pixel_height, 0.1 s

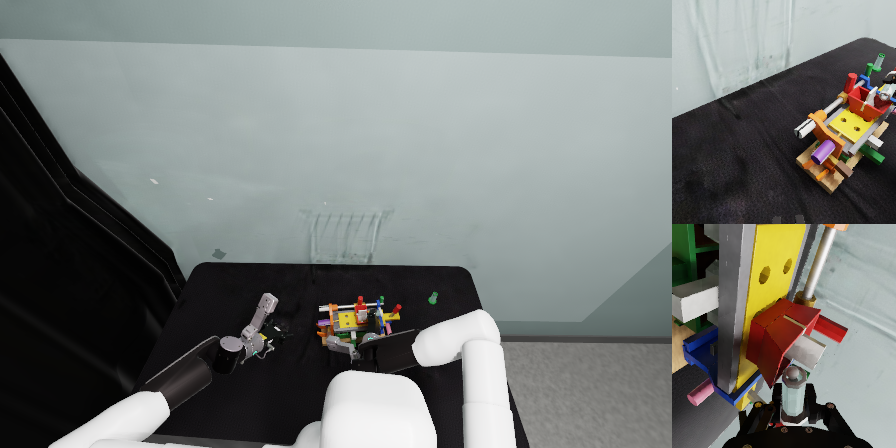R 164 1045 587, 19 43 88, -29 -83 47, 20. L -143 1020 519, 46 62 64, 81 0 -58, 13. Camera 1197, 2 71 70, 100 -3 0

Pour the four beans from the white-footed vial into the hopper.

R374313160505499486480 L284328177500500500501
